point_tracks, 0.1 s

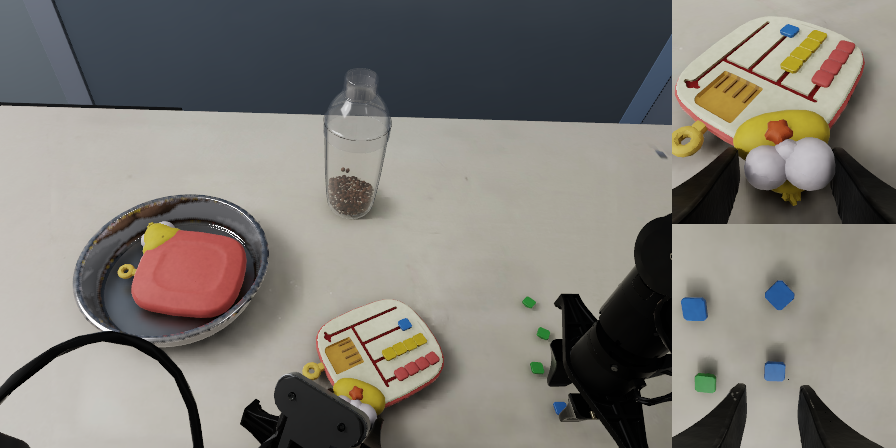R 249 188 489, -6 67 74, 2 74 -67, 29. L 14 202 477, 42 -17 89, 86 40 -33, 54. Camera 509, 4 -68 -73
0: (625.8, 346.5, 0.400)
1: (558.9, 376.7, 0.505)
2: (575.1, 422.1, 0.472)
10: (291.7, 495.9, 0.370)
11: (380.4, 435.1, 0.465)
12: (319.5, 397.7, 0.489)

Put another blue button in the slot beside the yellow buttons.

0: (624.8, 350.5, 0.406)
1: (559.8, 379.5, 0.512)
2: (576.6, 425.1, 0.478)
10: (291.9, 495.9, 0.370)
11: (363.3, 424.5, 0.472)
12: (335.7, 407.6, 0.483)
